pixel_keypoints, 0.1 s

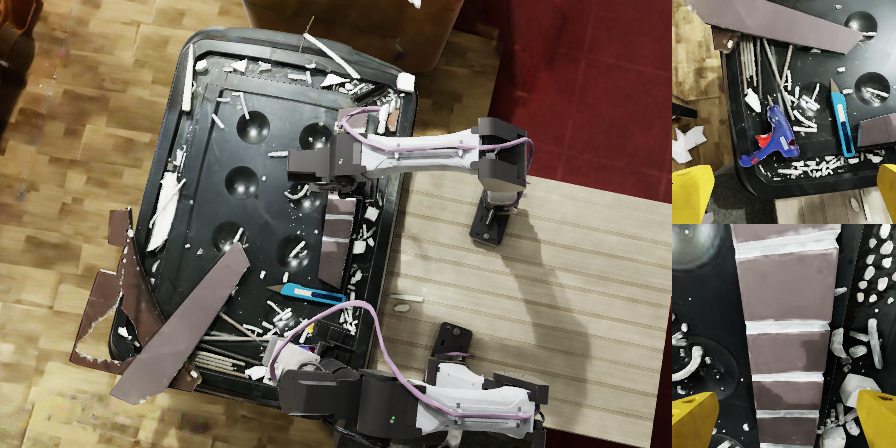R 15 -78 1212, 0 12 99, 99 12 -1, 78. L -53 223 972, -46 -7 88, 34 -93 11, 94. Camera 1259, 0 -12 -99

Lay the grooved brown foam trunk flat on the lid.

R509427500486440500530449499
